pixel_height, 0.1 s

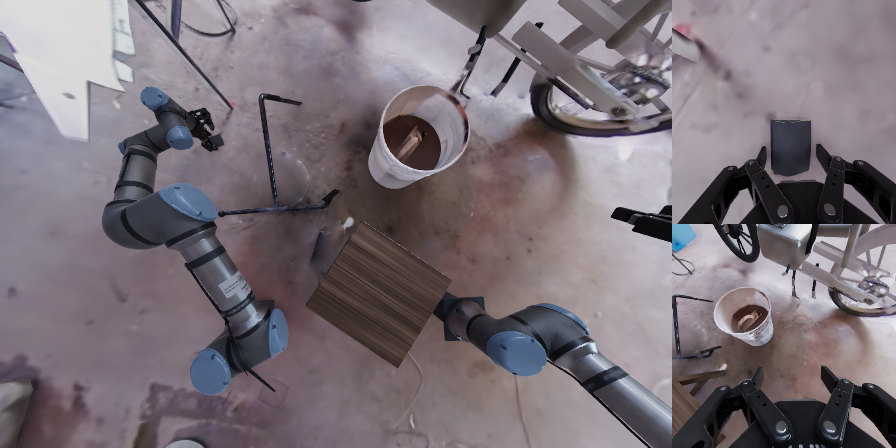R 561 334 39, -1 89 46, 100 0 3, 88. L -598 932 448, 1 100 0, 43 -1 -90, 78. Camera 941, 2 100 4, 100 -2 0

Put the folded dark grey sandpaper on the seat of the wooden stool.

L213143005500500500499
